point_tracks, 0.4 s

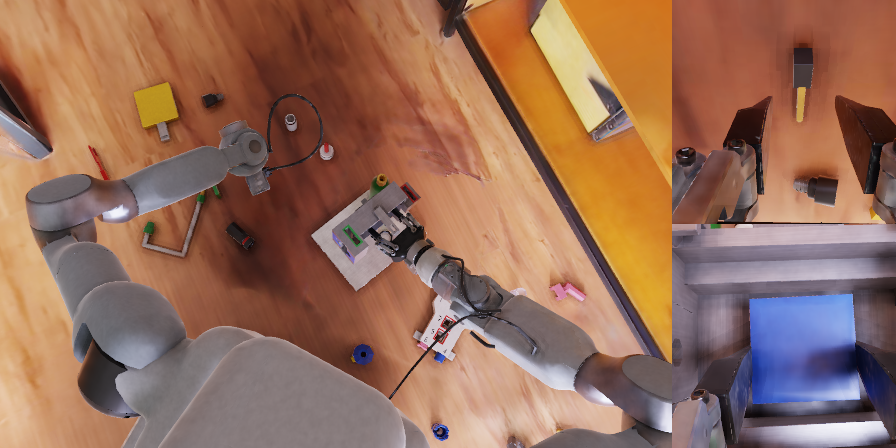R 86 -17 1232, -61 -55 57, -73 66 -14, 54. L -221 -174 1416, -13 -12 98, -91 40 -7, 34. Camera 1427, 0 -21 -98
0: (413.8, 248.3, 1.164)
1: (388.0, 205.0, 1.238)
2: (363.2, 227.5, 1.227)
10: (245.8, 153.7, 1.297)
11: (237.0, 158.2, 1.414)
12: (257.2, 149.7, 1.417)

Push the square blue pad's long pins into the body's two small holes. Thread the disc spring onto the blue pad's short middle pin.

0: (411.6, 246.1, 1.165)
1: (378.9, 209.2, 1.235)
2: (368.0, 219.2, 1.230)
10: (245.8, 153.7, 1.297)
11: (237.2, 158.2, 1.414)
12: (257.0, 149.7, 1.417)
